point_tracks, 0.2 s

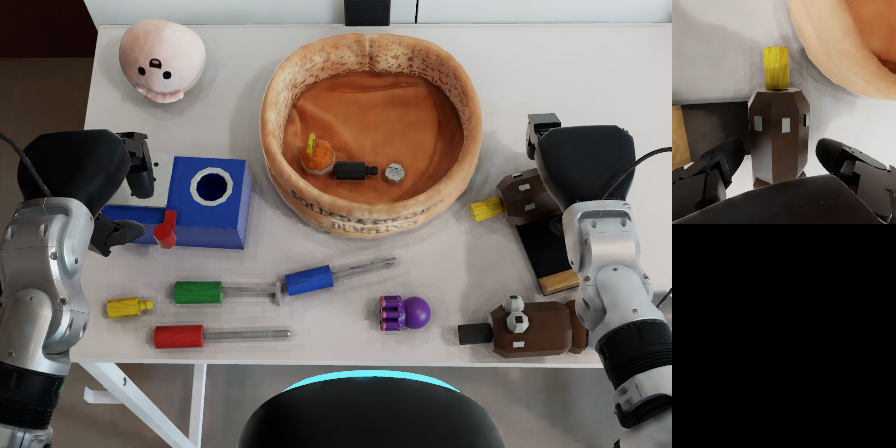R 214 -39 899, -8 19 98, -28 -95 16, 60, tips -18 48 129, -20 118 126, -50 44 58. L -183 -14 813, 28 37 89, 19 -93 33, 23, tips 8 69 123, 11 100 129, 46 41 54. Camera 849, -3 -40 -92
0: (590.6, 153.8, 0.782)
1: (560.0, 222.6, 0.893)
2: (535.2, 148.2, 0.906)
3: (-0.018, 0.048, 0.129)
4: (-0.020, 0.118, 0.126)
5: (-0.050, 0.044, 0.058)
10: (63.6, 150.9, 0.707)
11: (142.2, 187.4, 0.820)
12: (129.9, 231.1, 0.806)
13: (0.008, 0.069, 0.123)
14: (0.011, 0.100, 0.129)
15: (0.046, 0.041, 0.054)

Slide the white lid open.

0: (589.7, 153.8, 0.782)
1: (560.3, 225.8, 0.893)
2: (533.4, 145.2, 0.906)
10: (31.1, 120.6, 0.705)
11: (108.7, 165.2, 0.818)
12: (99.8, 195.8, 0.809)
13: (0.007, 0.073, 0.121)
14: (0.010, 0.095, 0.128)
